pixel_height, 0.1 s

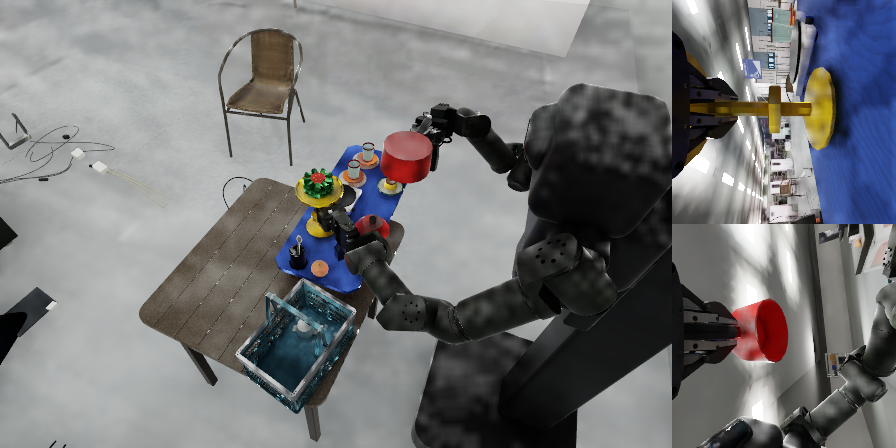R 206 624 833, -46 -34 -82, 89 -12 -45, 21. L -56 932 911, -43 16 89, -90 0 -44, 19. Camera 1192, 0 75 66, 100 0 0

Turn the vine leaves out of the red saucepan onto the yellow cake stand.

R419137568500500500479 L320201262500500500481
